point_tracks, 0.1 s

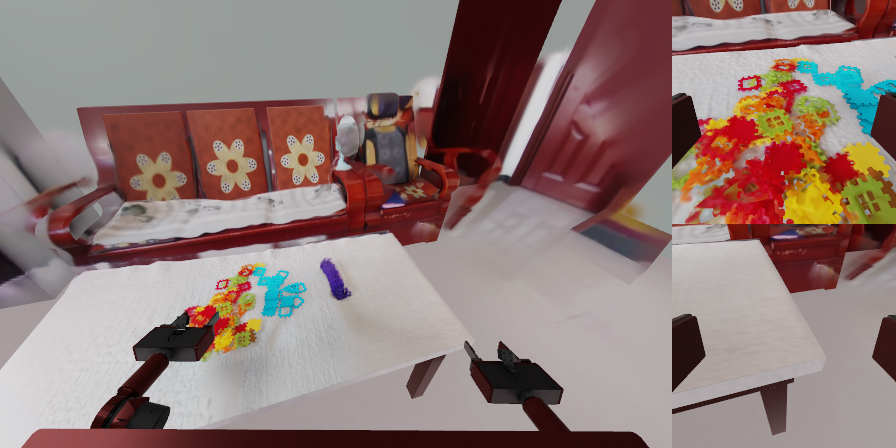R 426 353 652, 1 -22 98, 100 1 -1, 92. L -420 288 707, 1 -24 97, 100 0 -1, 92. Base. Camera 793, 0 -81 -58
0: (517.1, 386.1, 0.535)
1: (465.4, 347.4, 0.653)
2: (504.8, 348.0, 0.651)
10: (172.9, 346.6, 0.591)
11: (218.2, 317.0, 0.706)
12: (182.5, 316.9, 0.708)
base: (0.000, 0.000, 0.000)

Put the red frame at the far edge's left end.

0: (517.0, 386.0, 0.535)
1: (465.3, 347.3, 0.653)
2: (504.7, 347.9, 0.651)
10: (172.9, 346.6, 0.591)
11: (218.2, 317.1, 0.706)
12: (182.5, 316.8, 0.708)
base: (0.010, -0.003, -0.008)
